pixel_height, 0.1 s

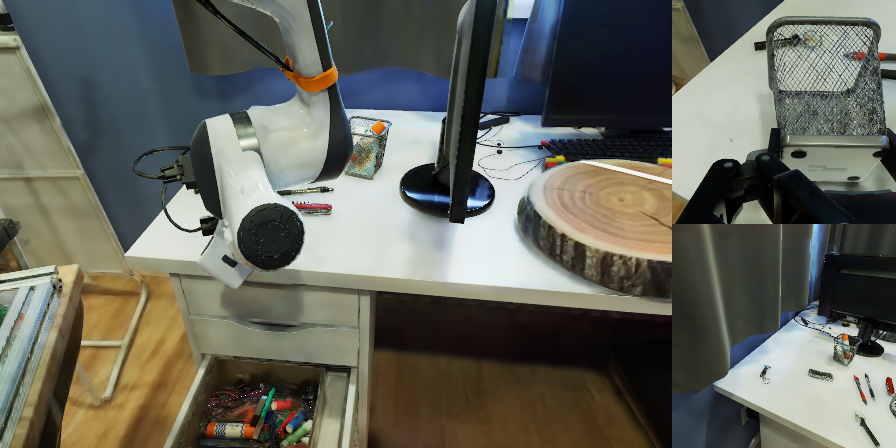R -167 426 650, -29 48 83, 95 2 32, 72. Camera 478, -1 56 83, 100 2 0

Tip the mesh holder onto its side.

R245215052502499499516
